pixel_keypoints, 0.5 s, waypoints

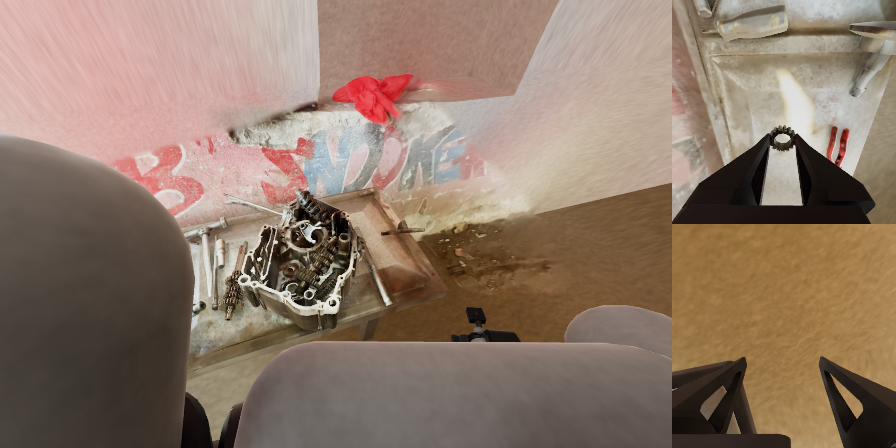R 416 386 720, 20 49 85, 98 -1 -22, 89. L -548 83 462, 11 67 74, 30 68 -67, 31. Base. Camera 516, 0 -69 -72

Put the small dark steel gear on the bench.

R648686500 L168557639228607639232596590
